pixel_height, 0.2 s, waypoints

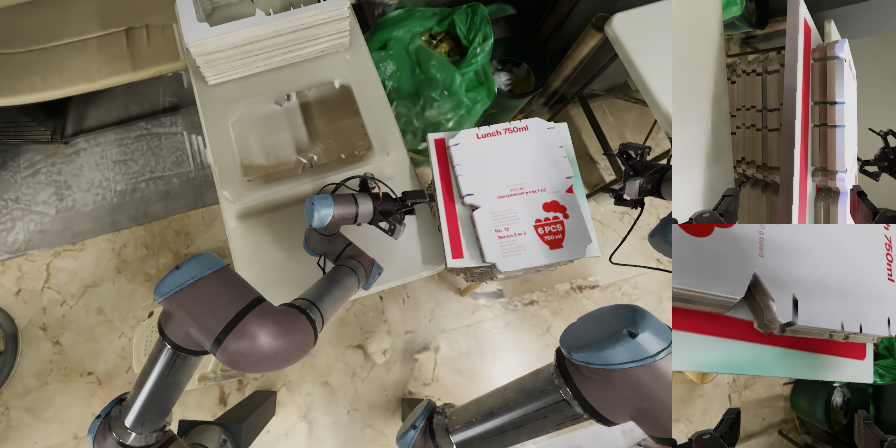R 661 918 383, -22 83 52, -12 -55 83, 88. L 203 949 306, 90 40 17, 39 -92 8, 87. Camera 1036, -3 96 26, 100 3 0

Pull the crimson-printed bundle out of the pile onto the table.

R605171117 L426209075505504499500
